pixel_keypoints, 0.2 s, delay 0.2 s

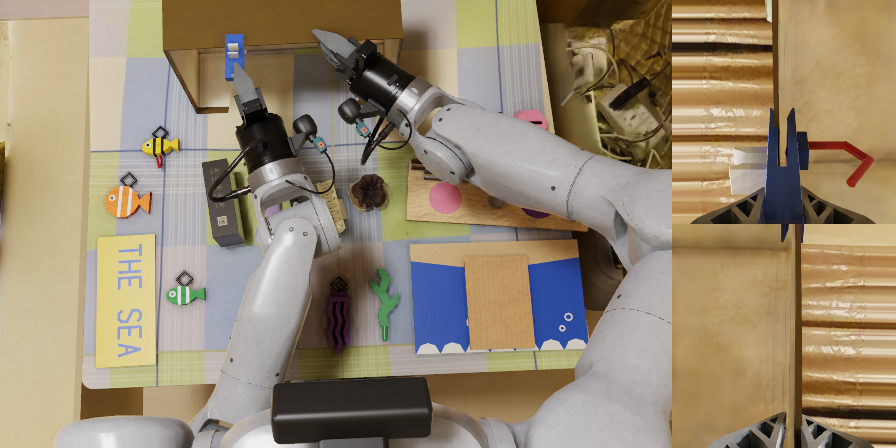R -25 -266 958, -77 -63 14, 0 -21 -98, 3. L -142 -210 946, -36 -91 21, 1 22 98, 12. Camera 1116, 0 -22 -98

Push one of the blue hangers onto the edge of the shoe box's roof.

R548296500483225497482215502 L428381501401272495398263507
